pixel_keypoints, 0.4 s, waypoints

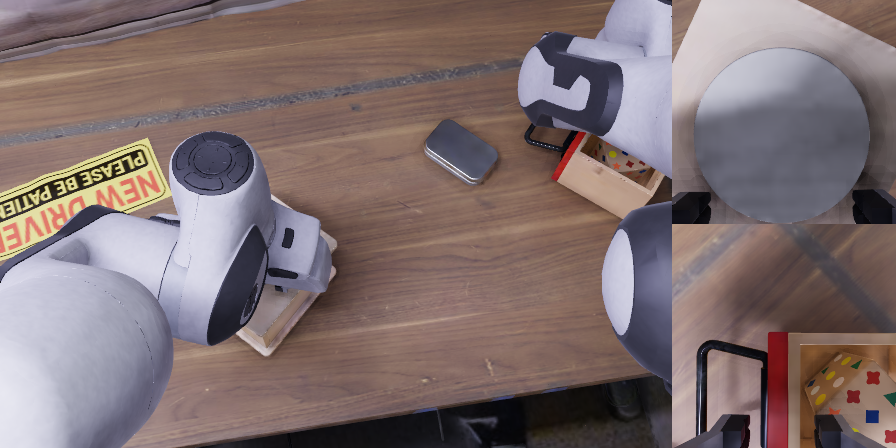R 341 -138 1067, 1 37 93, 83 52 -21, 36. L -106 60 933, -1 40 92, 98 17 -6, 76. Camera 1018, 0 -38 -93

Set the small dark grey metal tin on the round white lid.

R774244459708306464782342462 L354549433417612443333576449
